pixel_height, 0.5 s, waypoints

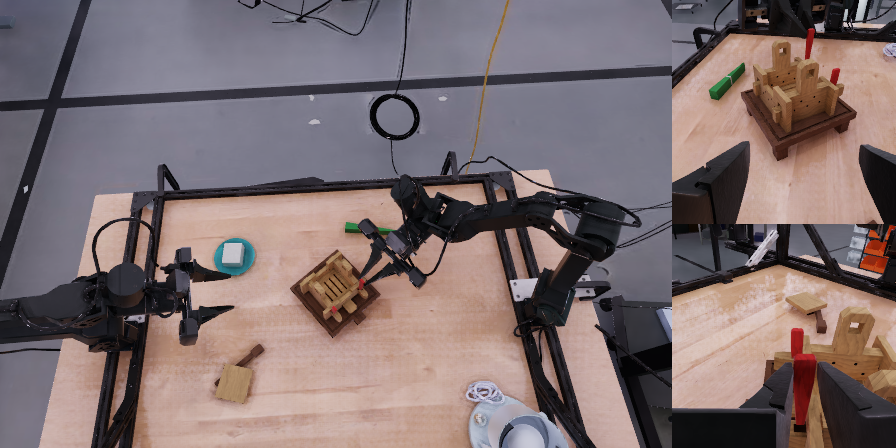R 51 855 298, -73 27 -63, -67 -6 74, 11. L -227 821 259, 90 38 20, 22 0 -98, 59. Camera 996, -1 90 44, 100 1 0

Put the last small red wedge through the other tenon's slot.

R366280133499501499489 L226292174500500500499
